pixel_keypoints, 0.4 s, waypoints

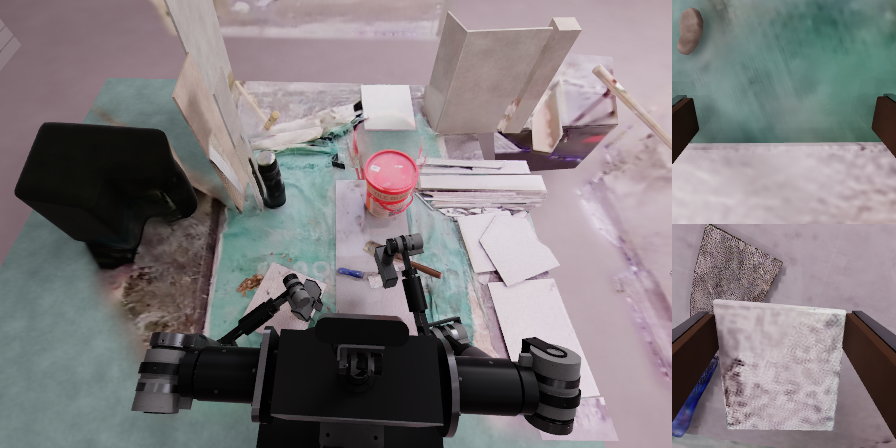R 191 226 1467, 1 51 86, 24 83 -50, 52. L -81 371 1498, 27 58 77, -39 80 -46, 74. Camera 1496, -1 -51 -86

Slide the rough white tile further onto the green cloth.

R546562501543575494544586508 L471614500476647500485616500
